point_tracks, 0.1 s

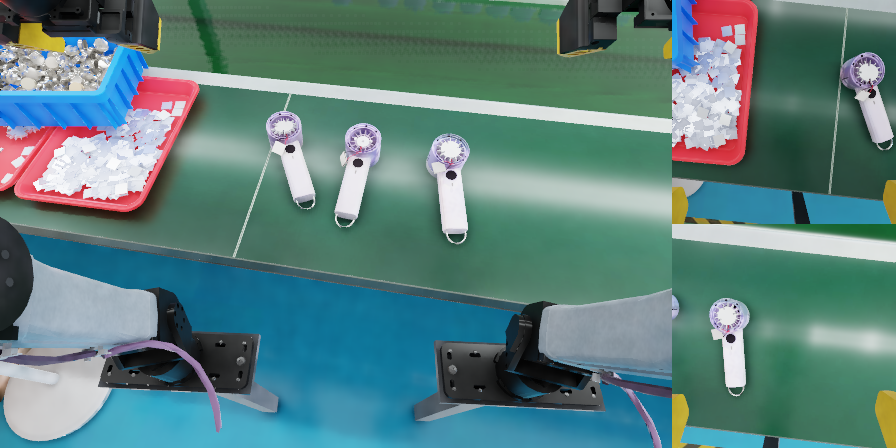R 292 -182 378, 4 5 100, 100 3 -4, 93. L -258 -201 408, 3 6 100, 100 3 -3, 93. Camera 549, -2 -51 -86
0: (750.8, -47.5, 0.258)
1: (566.9, 44.1, 0.380)
2: (681.5, 45.0, 0.375)
10: (-2.5, -45.8, 0.288)
11: (151.1, 40.9, 0.406)
12: (50.3, 40.0, 0.409)

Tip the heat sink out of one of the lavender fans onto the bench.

10: (17.7, -31.6, 0.296)
11: (161.8, 46.5, 0.415)
12: (62.1, 46.6, 0.417)
